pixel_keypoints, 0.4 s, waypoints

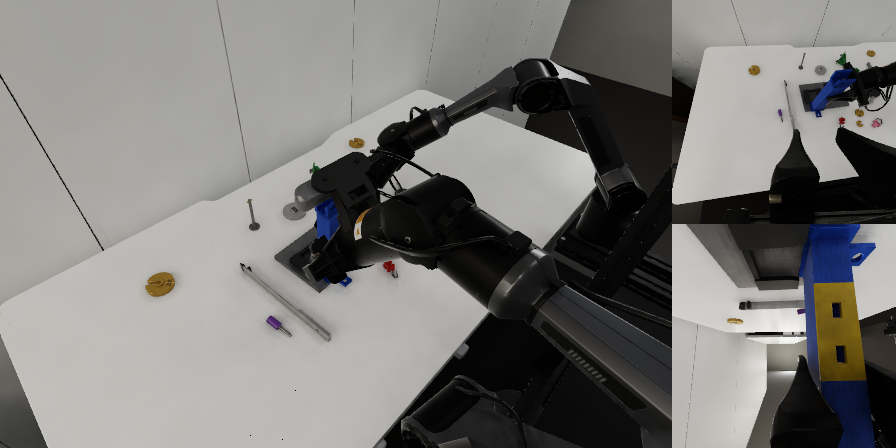R -13 11 783, -60 79 -13, 73 47 -49, 42. L -2 34 537, -40 20 90, 76 -47 44, 49. Camera 686, 0 -72 -69

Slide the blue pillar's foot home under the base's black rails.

R543414507494474509520498505 L543515500518520500478559500
